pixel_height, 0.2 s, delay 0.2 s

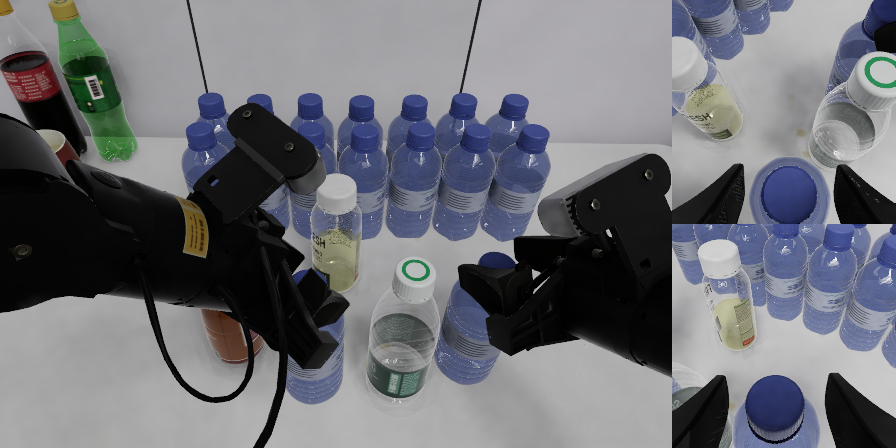R 135 283 245, -42 50 76, 88 0 48, 52. L -19 285 226, 52 74 42, 62 1 -79, 52. Camera 440, 0 70 72, 100 -1 0

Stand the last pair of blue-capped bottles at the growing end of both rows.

R499266156499499500460 L311284154500500500460
